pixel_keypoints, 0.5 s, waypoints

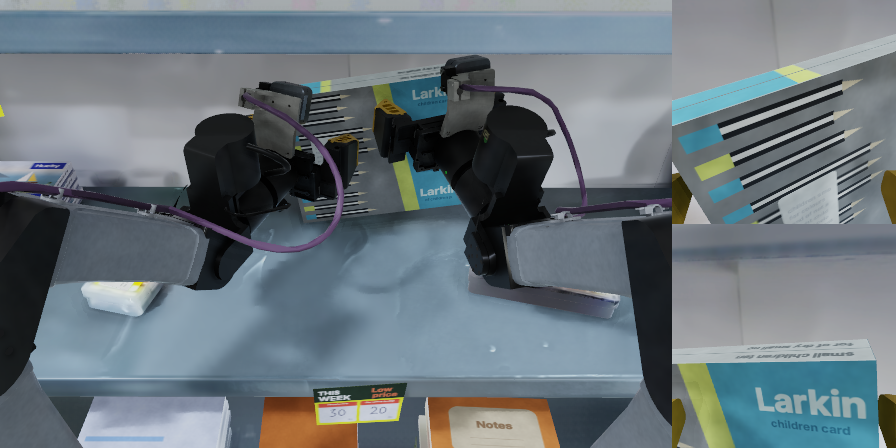R 110 -150 723, -31 -74 60, 95 -22 22, 93. L -34 -114 744, 42 -59 69, 91 28 -31, 93. Camera 510, 0 -80 -60

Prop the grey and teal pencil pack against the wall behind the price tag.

R627436515536366519615335527 L423434499509364499431335492
